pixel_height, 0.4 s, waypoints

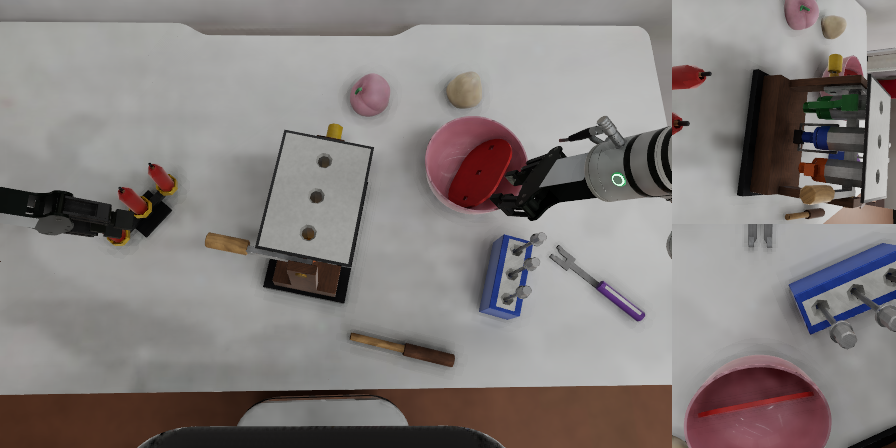R 227 597 213, -35 92 20, -59 -5 -81, 31. L -224 554 154, 84 54 -2, 54 -84 -1, 39. Camera 782, 3 96 27, 100 -3 0

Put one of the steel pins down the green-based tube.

R554227180502486491498 L112223228500500500499
